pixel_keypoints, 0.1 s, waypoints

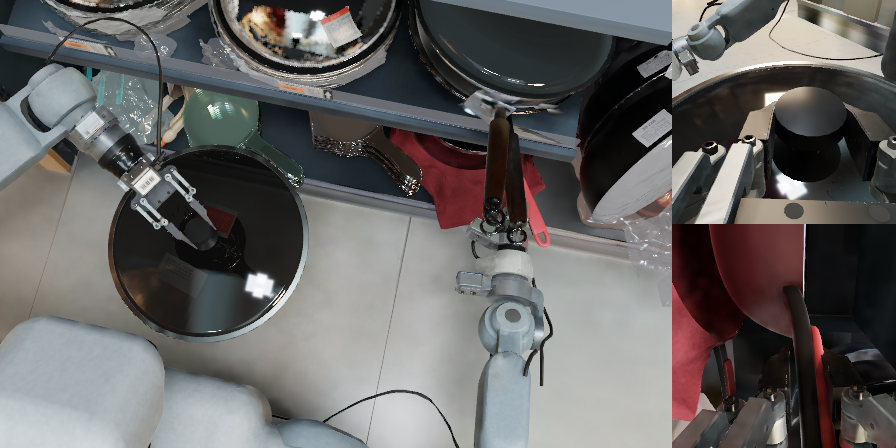R 333 -92 1373, 15 -93 35, -3 -36 -93, 18. L -210 17 1171, 70 70 12, -69 71 -14, 40. Camera 1524, 0 -24 -97

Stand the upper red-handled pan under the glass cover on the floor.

R676512495680424488682417500 L312435501363523502372509498
